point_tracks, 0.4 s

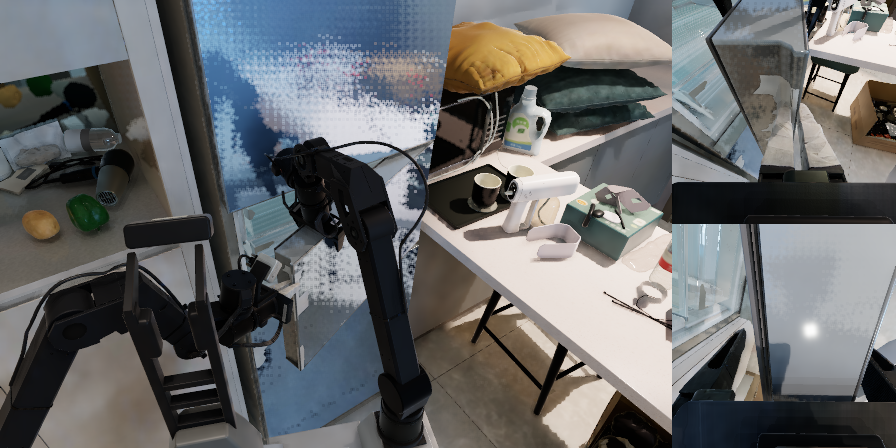R -36 28 1064, 8 58 81, 79 45 -41, 100. L -89 126 969, 53 -30 79, 83 35 -43, 9. Camera 709, 0 -77 -63
0: (313.1, 203.3, 0.967)
1: (299.2, 224.4, 1.089)
2: (341.1, 249.4, 1.040)
10: (252.3, 312.5, 0.874)
11: (297.8, 289.1, 0.962)
12: (286.3, 283.3, 0.975)

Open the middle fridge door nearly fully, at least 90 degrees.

0: (312.3, 187.7, 0.940)
1: (293.0, 202.9, 1.063)
2: (333.6, 235.1, 1.025)
10: (226.7, 295.8, 0.906)
11: (274.7, 276.2, 0.992)
12: (267.2, 271.6, 1.002)
